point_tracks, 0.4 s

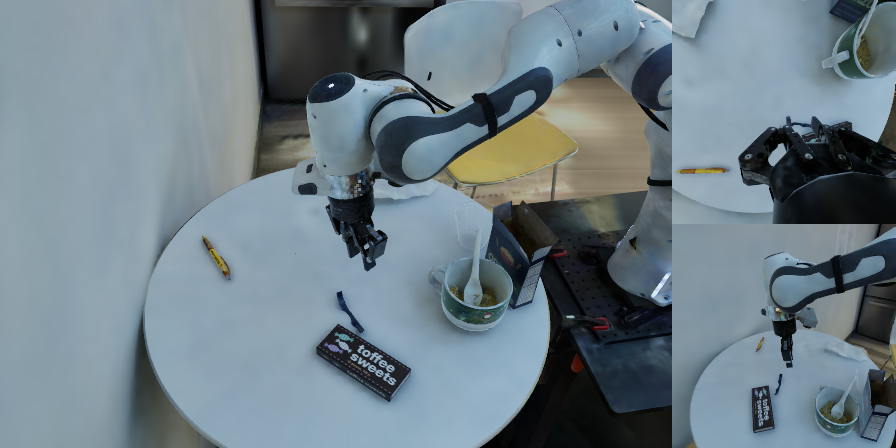R 45 58 1109, 15 73 67, 60 47 -65, 41. Camera 922, 1 -72 -69
0: (352.6, 206.3, 1.029)
1: (351.1, 248.3, 1.129)
2: (372.5, 265.7, 1.090)

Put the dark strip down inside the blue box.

0: (335.3, 214.0, 1.053)
1: (334.2, 260.5, 1.144)
2: (351.3, 277.5, 1.100)
